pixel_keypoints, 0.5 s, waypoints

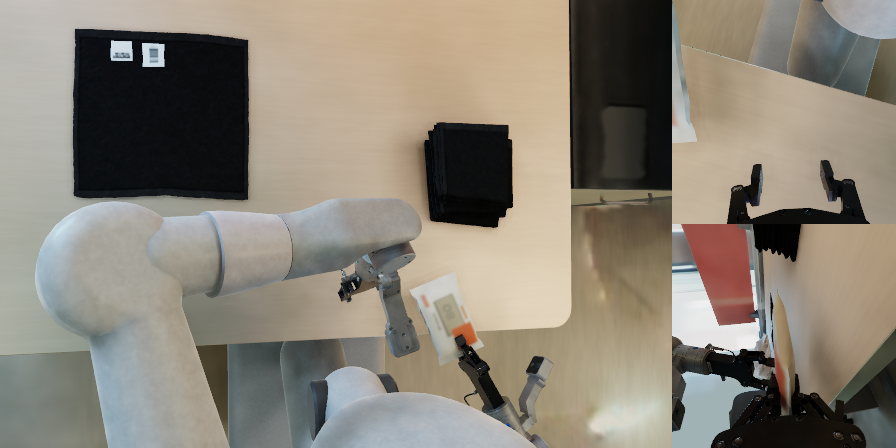R 242 230 903, -48 -87 8, -13 16 98, 8. L 51 123 864, -5 41 91, -92 33 -20, 55. Camera 1017, 20 -3 -98

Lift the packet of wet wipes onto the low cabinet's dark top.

R738741484720647511714648501 L535567500511608501544588499
